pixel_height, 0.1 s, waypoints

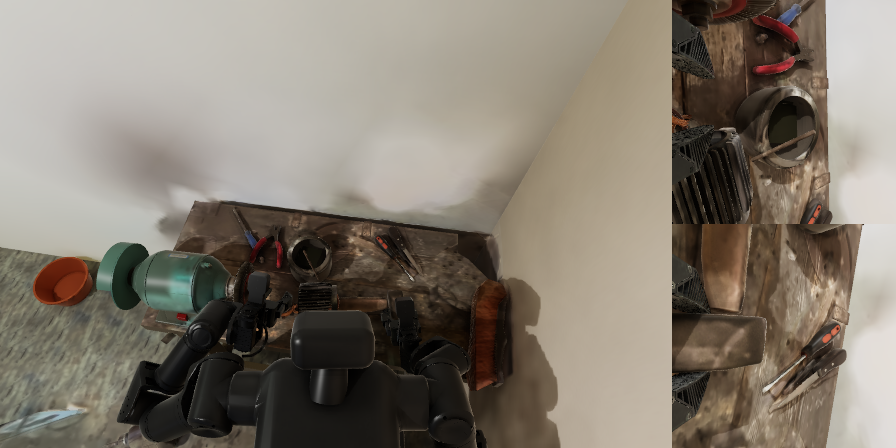R 175 1227 468, -1 68 73, 100 -6 7, 47. L -189 1130 486, 16 70 70, 97 0 -23, 44. Camera 1297, -1 84 54, 100 1 0

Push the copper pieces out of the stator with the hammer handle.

R389310070500499500456 L275320099486503503490
